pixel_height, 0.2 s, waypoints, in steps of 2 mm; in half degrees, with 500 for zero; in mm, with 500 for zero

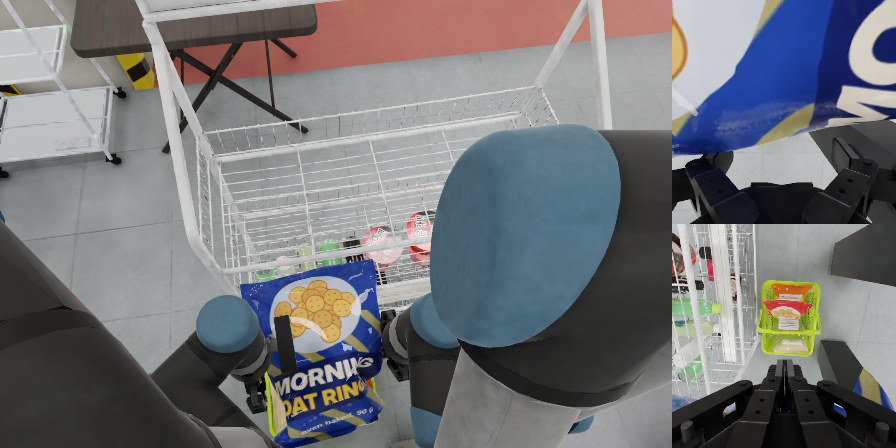R 100 847 130, -15 99 0, 20 4 -98, 1. L -141 854 85, 0 99 -14, 21 -13 -97, 85. Camera 1651, 0 91 42, 100 -1 0

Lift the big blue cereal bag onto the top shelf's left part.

R386349409500500501499 L260373407501500498500
